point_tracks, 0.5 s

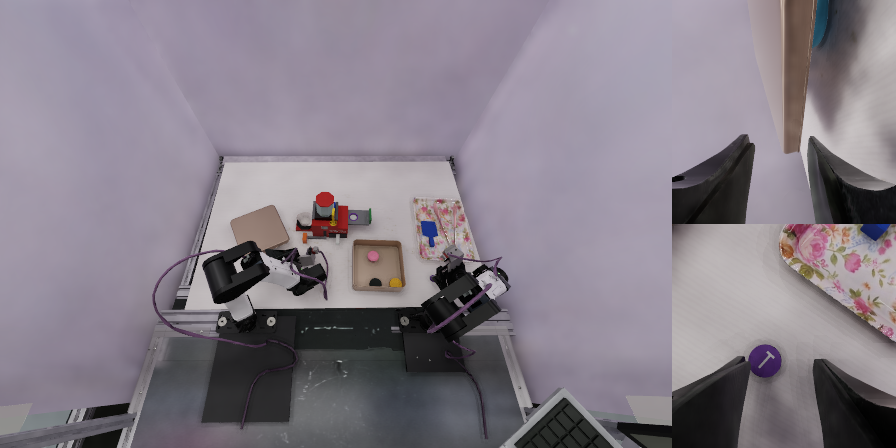R 378 182 947, -38 -25 89, 86 -46 23, 43. L -236 112 952, -48 -60 64, 10 69 72, 40. Camera 945, 1 -51 -86
0: (466.8, 289.8, 0.840)
1: (432.9, 278.4, 0.939)
2: (446.2, 269.7, 0.954)
10: (283.1, 278.7, 0.875)
11: (273.8, 259.4, 0.973)
12: (269.3, 249.6, 0.930)

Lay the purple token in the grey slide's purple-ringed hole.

0: (462.0, 292.1, 0.856)
1: (428.5, 281.2, 0.954)
2: (441.5, 272.7, 0.971)
10: (283.1, 278.7, 0.875)
11: (273.8, 259.3, 0.972)
12: (269.3, 249.7, 0.930)
